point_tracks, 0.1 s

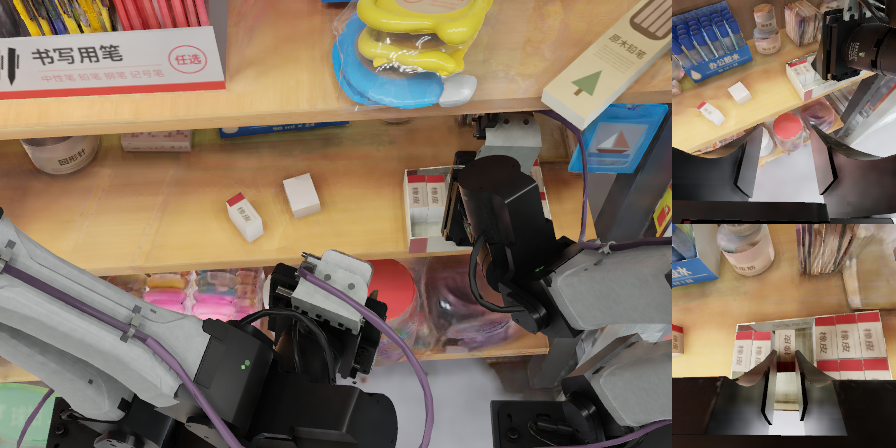R 145 -35 957, -10 -56 82, 99 1 13, 19. L 9 62 818, 36 -72 60, 93 35 -14, 53. Camera 853, -3 -51 -86
0: (489.0, 255.4, 0.858)
1: (446.1, 193.2, 0.954)
2: (479.2, 193.8, 0.959)
10: (297.8, 390.2, 0.746)
11: (379.8, 300.8, 0.813)
12: (310.6, 274.2, 0.823)

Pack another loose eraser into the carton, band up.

0: (483.2, 254.4, 0.857)
1: (453.2, 192.4, 0.956)
2: (476.2, 191.9, 0.956)
10: (298.0, 390.4, 0.747)
11: (380.5, 301.1, 0.813)
12: (310.4, 274.3, 0.823)
